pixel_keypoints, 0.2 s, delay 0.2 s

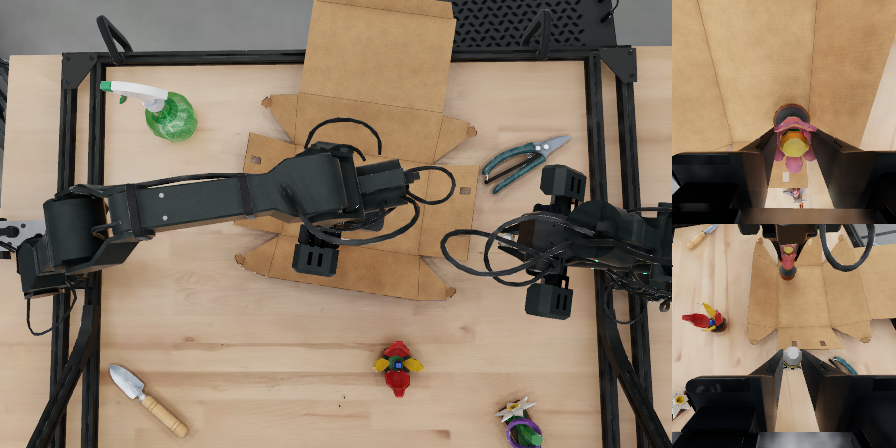R 236 23 671, -54 -1 84, 16 -98 9, 18. L -19 -14 762, 1 10 99, -15 98 -10, 34. Camera 847, -2 -9 -100

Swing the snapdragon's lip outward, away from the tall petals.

R757530500670535501672514498 L489469548491494543492477538
